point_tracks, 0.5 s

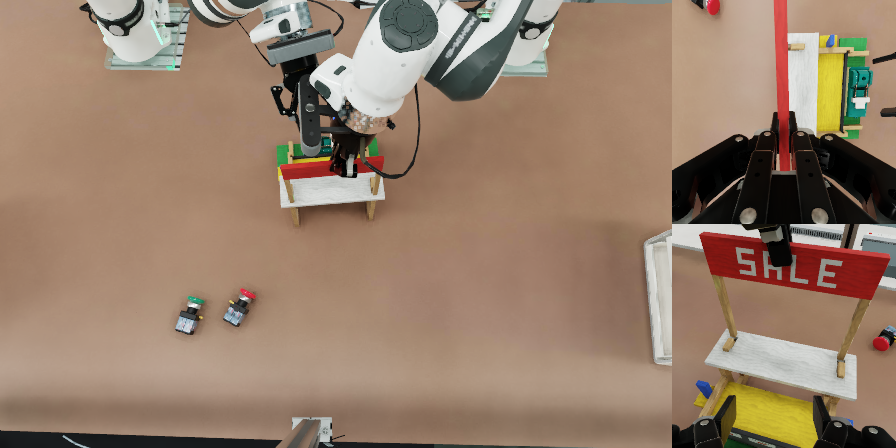R -41 -207 932, 26 89 37, -94 31 -10, 68. L 0 -110 822, -23 35 91, -7 -94 34, 11. Camera 1033, 0 -34 -94
0: (300.0, 66.1, 0.887)
1: (336.2, 118.8, 0.936)
2: (296.3, 131.0, 0.927)
10: (353.0, 128.8, 0.713)
11: (335.5, 156.8, 0.827)
12: (336.6, 171.7, 0.816)

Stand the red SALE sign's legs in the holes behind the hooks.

0: (300.2, 66.0, 0.888)
1: (336.2, 118.8, 0.937)
2: (296.5, 130.9, 0.927)
10: (353.6, 125.3, 0.713)
11: (335.5, 155.9, 0.825)
12: (336.1, 165.5, 0.819)
